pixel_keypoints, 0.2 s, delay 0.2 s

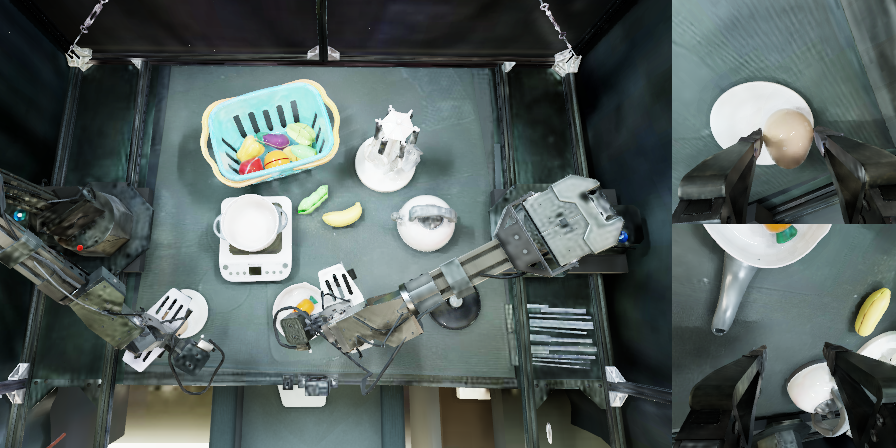R 28 131 793, 5 -8 100, -36 -93 -6, 49. L -330 205 850, -2 22 97, -53 82 -20, 44. Camera 908, 1 -23 -97

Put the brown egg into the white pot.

R513629500522628500507575500 L315648485337653492343641482
